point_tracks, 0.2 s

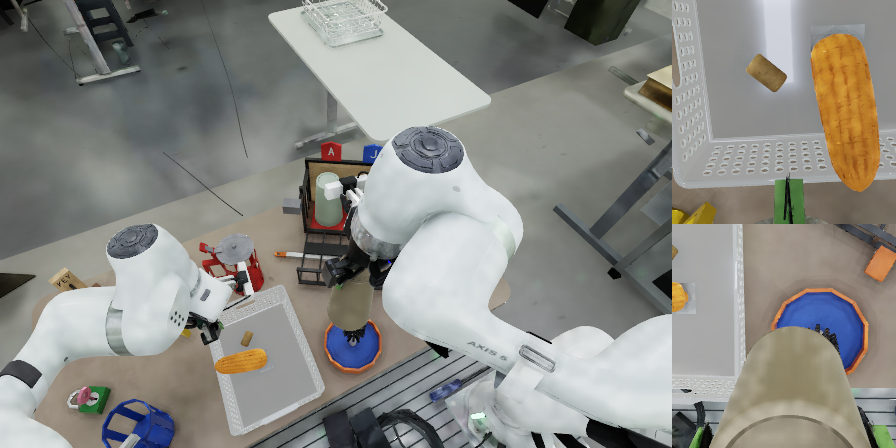R 36 92 656, -17 48 86, 89 -31 34, 70. L -254 218 792, 8 57 82, 41 73 -55, 0. Camera 943, 0 -60 -80
0: (373.4, 247.0, 0.553)
1: (333.6, 285.3, 0.641)
2: (377.7, 267.3, 0.672)
10: (194.5, 304.5, 0.694)
11: (217.7, 330.6, 0.787)
12: (215.5, 322.4, 0.797)

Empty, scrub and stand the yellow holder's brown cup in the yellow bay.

0: (370.5, 256.9, 0.560)
1: (346.5, 286.3, 0.661)
2: (370.6, 275.4, 0.674)
10: (194.6, 304.5, 0.694)
11: (217.7, 330.7, 0.786)
12: (215.5, 322.3, 0.798)
